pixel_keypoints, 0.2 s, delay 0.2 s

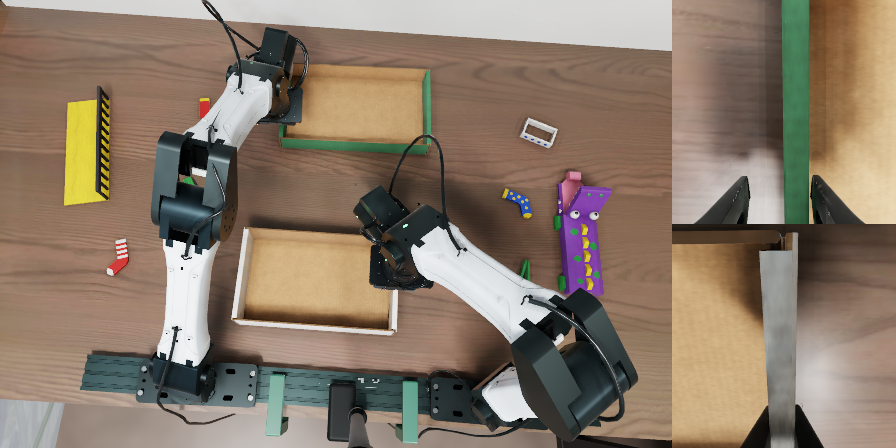R 105 97 880, -1 34 94, 100 7 -2, 9. L -113 -227 1016, 2 -2 100, 100 5 -1, 30. Camera 925, 1 -31 -95

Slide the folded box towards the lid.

R579503520563535517574536518 L433288426458307434429305434
